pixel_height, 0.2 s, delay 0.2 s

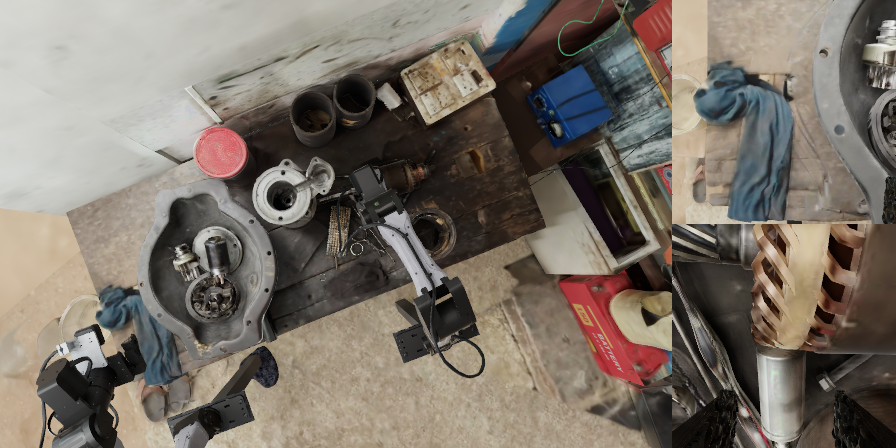R 108 1334 105, 9 99 9, 93 -12 34, 43. L -454 1082 -196, -17 88 45, 94 1 34, 93. Camera 1404, 0 100 5, 100 0 0

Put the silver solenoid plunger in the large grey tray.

R380207073510496502499 L111348323
